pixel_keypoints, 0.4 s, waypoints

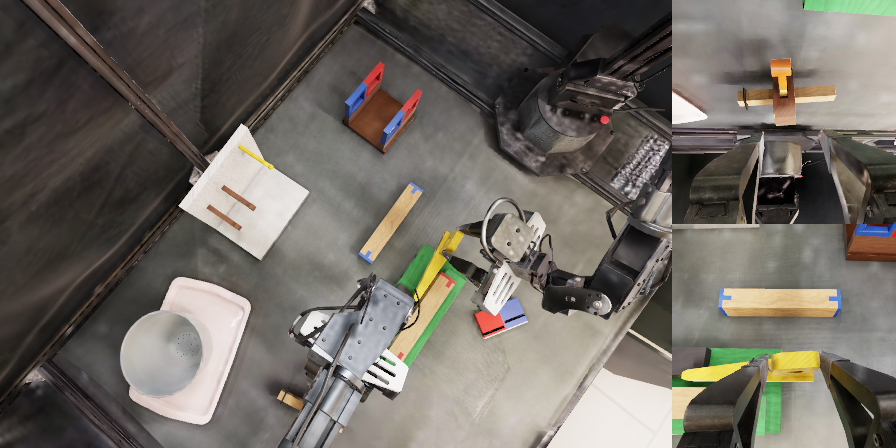R 187 29 668, -61 -25 75, 54 -82 16, 36. L -12 240 630, -30 68 67, 87 48 -9, 44. Camera 766, 0 -18 -98

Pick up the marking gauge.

R692566500616536505622520496 L512685531503764519468733517
